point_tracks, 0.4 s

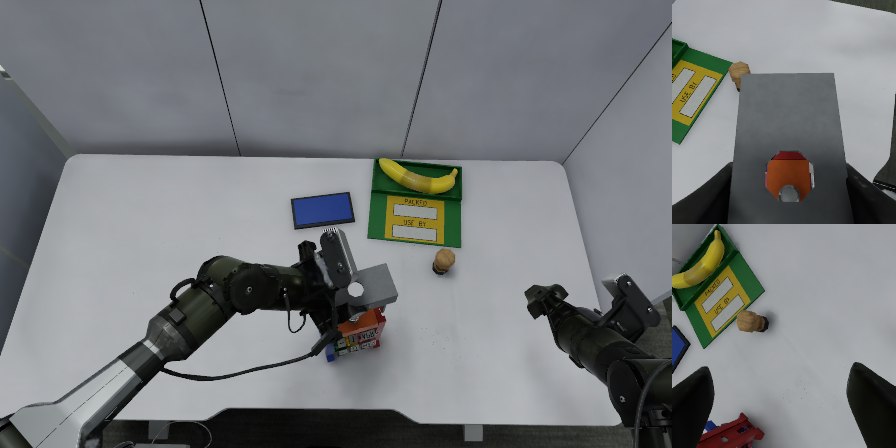R 317 130 712, -3 -18 98, 68 72 15, 74. L 25 104 717, 66 16 73, 28 85 -44, 53. Camera 952, 2 -46 -89
0: (595.6, 346.7, 0.594)
1: (530.5, 289.7, 0.705)
2: (569.1, 333.8, 0.719)
10: (294.3, 288.6, 0.629)
11: (360.1, 316.7, 0.701)
12: (345.7, 271.7, 0.733)

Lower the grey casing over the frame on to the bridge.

0: (595.8, 346.7, 0.594)
1: (530.7, 289.8, 0.705)
2: (569.2, 333.7, 0.719)
10: (295.9, 291.6, 0.635)
11: (356.6, 305.9, 0.716)
12: (350.2, 286.4, 0.730)
